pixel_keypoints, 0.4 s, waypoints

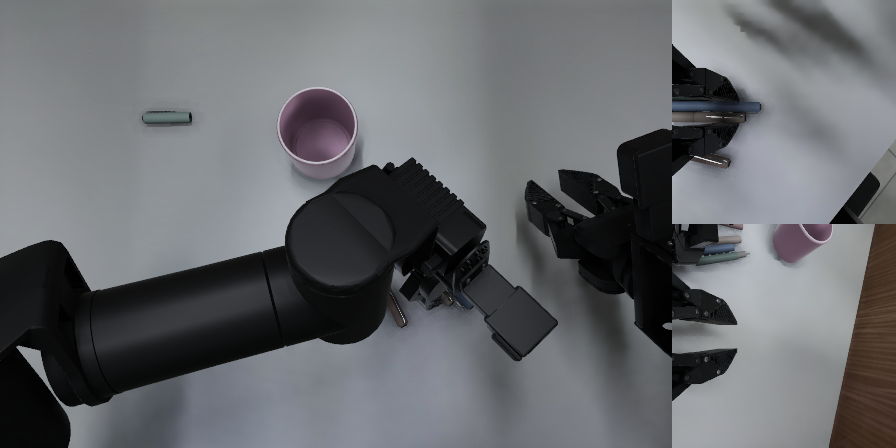R 241 -41 612, -17 -45 88, 94 -34 1, 32. L 130 75 677, 22 33 92, -73 68 -6, 28. Camera 702, -4 -14 -99

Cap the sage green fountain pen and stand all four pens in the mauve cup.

R786521500698455500738434500 L602551491602600493614583491
